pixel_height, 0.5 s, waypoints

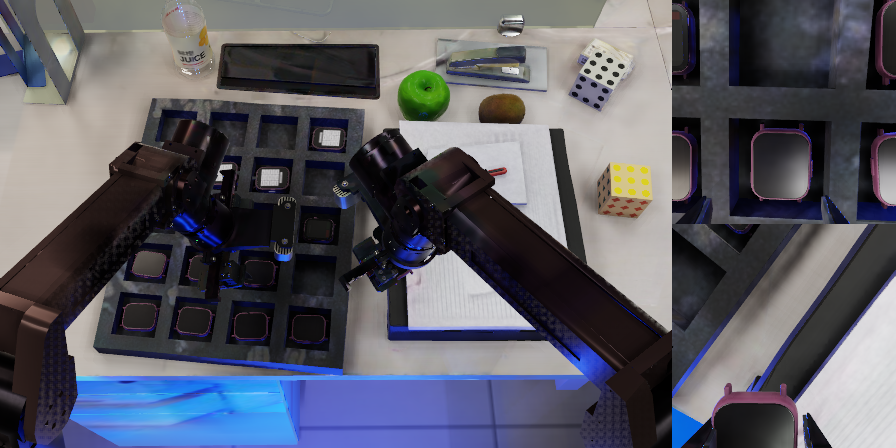R 67 791 341, -11 98 14, 83 1 55, 38. L -122 848 375, 34 94 4, -8 7 -99, 50. Camera 914, 0 90 45, 100 1 0

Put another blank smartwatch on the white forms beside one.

R401260128501508499490 L252258066500500500501
